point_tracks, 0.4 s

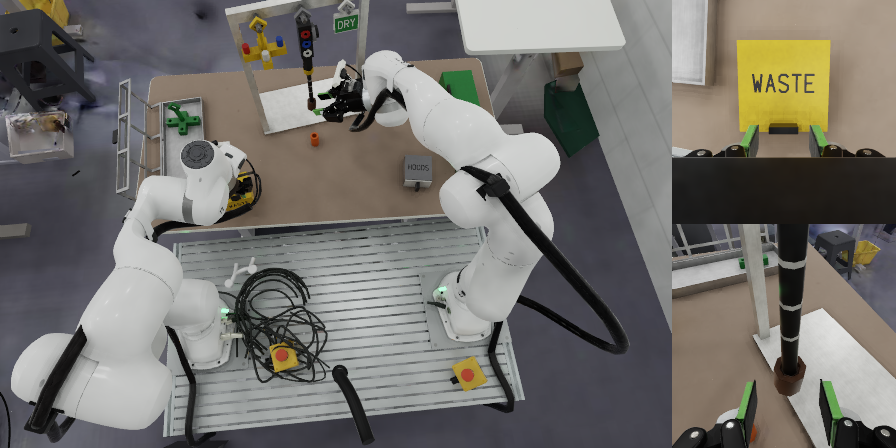R -51 -368 1188, -86 -3 51, 23 -91 33, 56. L -301 -83 1140, -4 18 98, 96 -25 8, 49. Camera 1127, -1 -34 -94
0: (353.9, 99.3, 1.127)
1: (316.4, 114.6, 1.175)
2: (322.5, 94.6, 1.201)
10: (224.1, 184.6, 1.022)
11: (245.7, 193.1, 1.142)
12: (222.6, 198.8, 1.137)

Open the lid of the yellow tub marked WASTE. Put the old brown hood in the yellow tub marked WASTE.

0: (346.5, 99.5, 1.139)
1: (311.3, 109.3, 1.193)
2: (314.2, 99.8, 1.206)
10: (226.1, 185.8, 1.040)
11: (240.7, 195.6, 1.159)
12: (230.9, 198.0, 1.156)
